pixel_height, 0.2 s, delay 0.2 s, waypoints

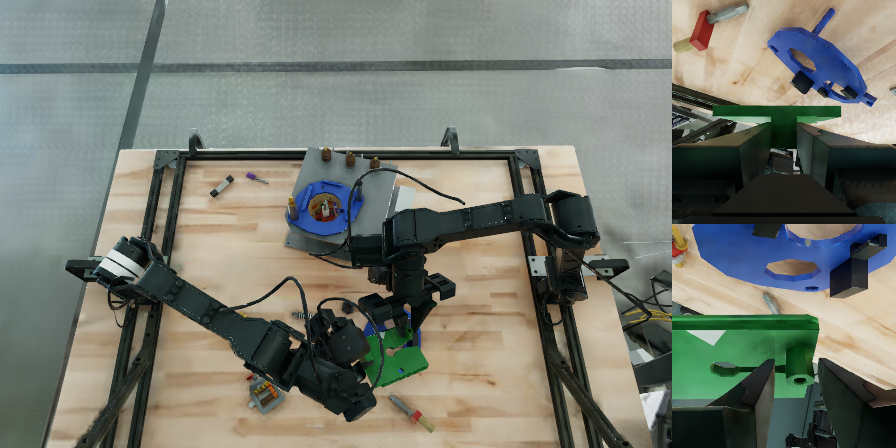R 132 889 197, 5 74 -67, 89 28 37, 25. L 46 863 139, 68 71 19, -42 16 89, 18. Camera 1023, -1 90 43, 100 1 0

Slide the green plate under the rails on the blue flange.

R409324144500501500503 L365359161501500501482
